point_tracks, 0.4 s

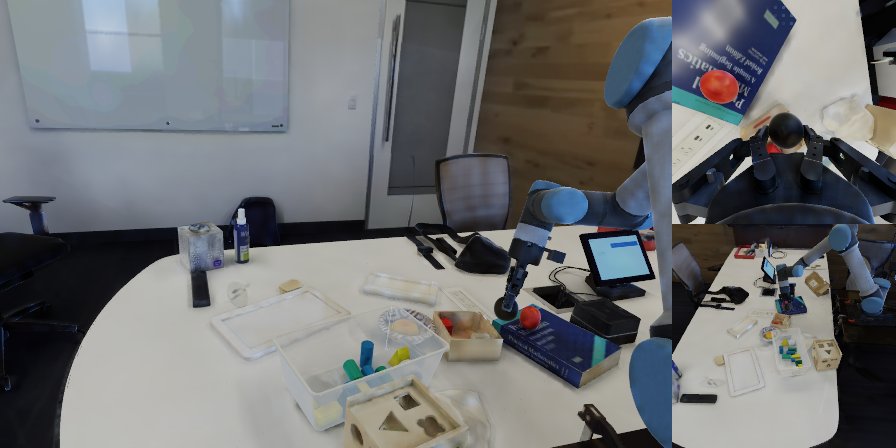R 417 192 1039, -31 95 6, -34 -5 -94, 53. Camera 650, 6 -94 -34
0: (524.1, 256.4, 1.032)
1: (506.8, 301.2, 1.074)
2: (508.0, 304.7, 1.005)

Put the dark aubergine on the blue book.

0: (575.0, 260.7, 1.030)
1: (557.0, 306.5, 1.052)
2: (559.2, 308.3, 1.021)
